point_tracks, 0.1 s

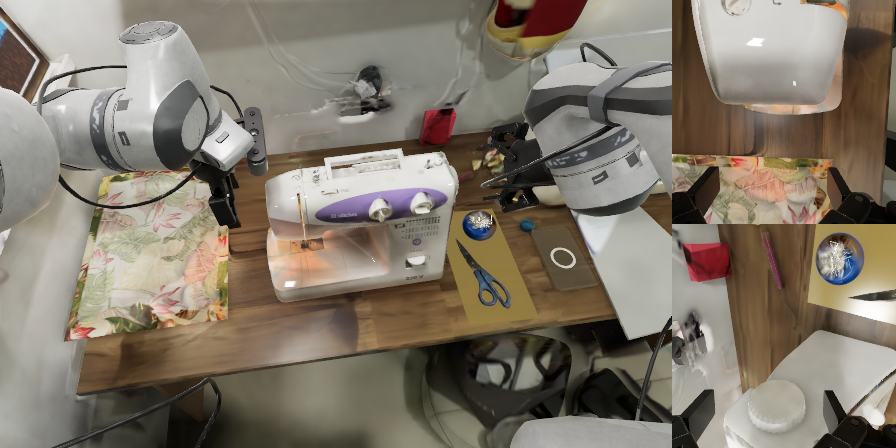R 276 -93 803, -40 6 91, 12 99 -1, 88. L -186 -32 792, 10 56 82, 16 81 -57, 88. Camera 867, -1 -58 -81
0: (536.3, 161.9, 0.694)
1: (479.5, 145.5, 0.804)
2: (486.9, 202.9, 0.803)
10: (213.4, 162.8, 0.694)
11: (235.9, 230.8, 0.761)
12: (234.3, 184.8, 0.823)

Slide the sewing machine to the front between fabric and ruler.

0: (537.6, 161.7, 0.690)
1: (480.5, 145.2, 0.800)
2: (487.8, 202.7, 0.799)
10: (213.2, 165.3, 0.695)
11: (236.2, 232.7, 0.763)
12: (234.5, 186.6, 0.825)
